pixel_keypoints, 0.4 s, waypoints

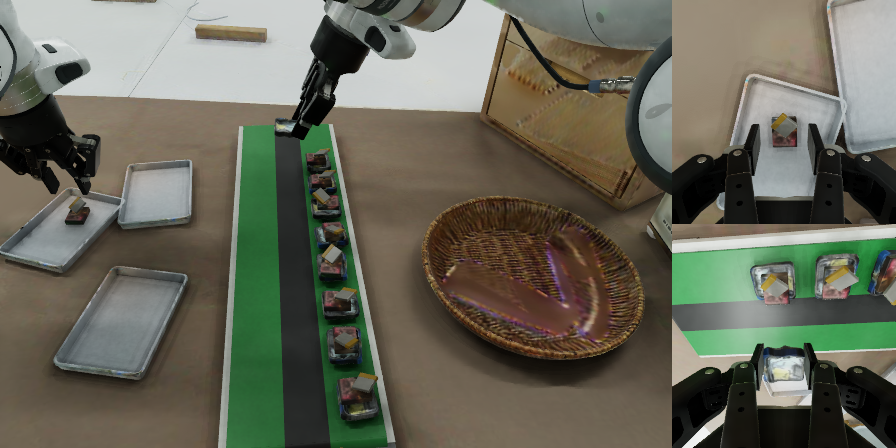R -55 -151 789, -45 68 57, 4 66 -75, 36. L -382 -55 741, -4 59 81, 100 3 2, 42. Camera 516, 3 -75 -66

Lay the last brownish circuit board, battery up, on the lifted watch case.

R499250500464347483464357517 L196351488256444491212442491
